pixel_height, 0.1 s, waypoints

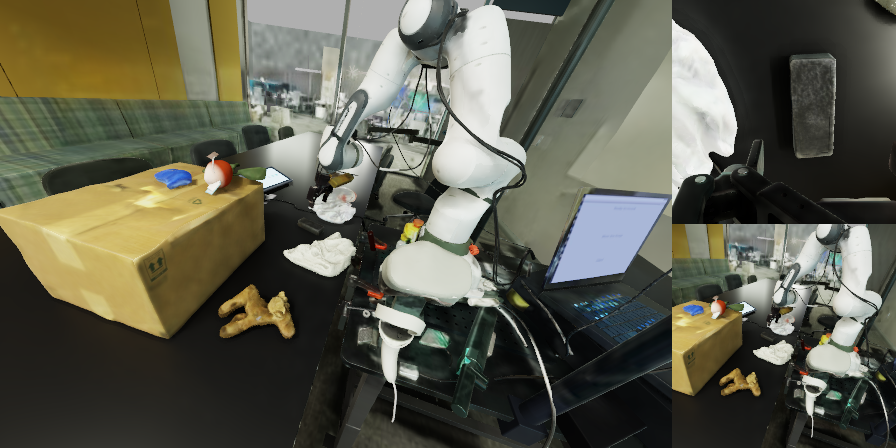R -16 437 865, -10 99 6, -57 -1 -82, 90. Camera 576, 8 52 85, 99 -15 0

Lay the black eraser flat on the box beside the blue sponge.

R317208125501495499500
